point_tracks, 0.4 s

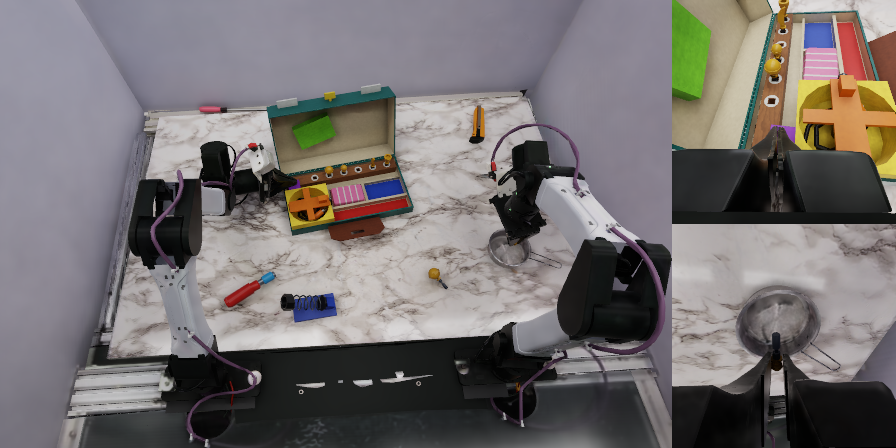R 397 30 899, 13 29 95, 95 -29 -4, 11. L -112 -107 1007, 94 -20 26, 30 87 -39, 0. Camera 890, -2 -48 -88
0: (530.9, 221.3, 0.786)
1: (506.4, 239.3, 0.900)
2: (519.8, 235.3, 0.899)
10: (243.3, 189.8, 0.976)
11: (292.3, 184.6, 1.004)
12: (290.3, 178.0, 1.011)

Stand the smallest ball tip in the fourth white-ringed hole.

0: (495.5, 213.2, 0.790)
1: (482.6, 231.6, 0.903)
2: (492.1, 232.2, 0.898)
10: (243.8, 193.7, 0.983)
11: (292.4, 188.8, 1.013)
12: (290.3, 182.6, 1.022)
